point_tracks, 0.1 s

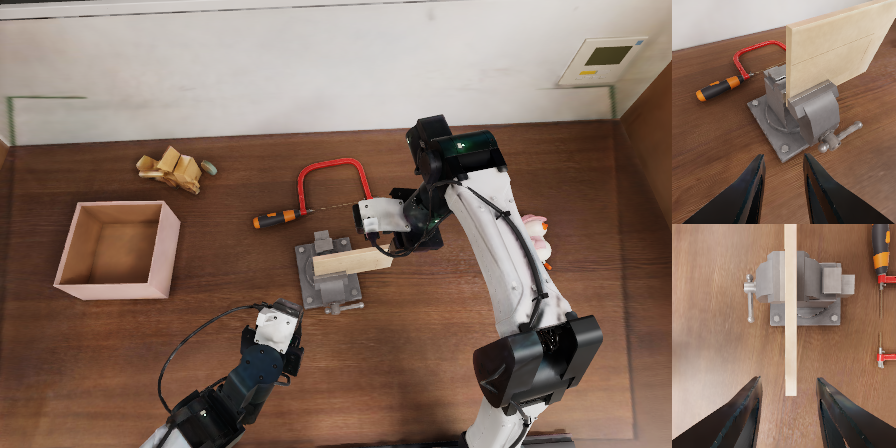R 95 30 710, -35 47 81, -18 -88 43, 39. L -78 161 732, 31 -54 79, 93 33 -14, 29. Camera 868, -1 -44 -90
0: (428.8, 206.2, 0.613)
1: (395.6, 257.0, 0.698)
2: (387.6, 226.0, 0.723)
10: (261.4, 370.5, 0.638)
11: (304.5, 320.1, 0.729)
12: (279.1, 310.3, 0.735)

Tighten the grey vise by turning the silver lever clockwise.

done
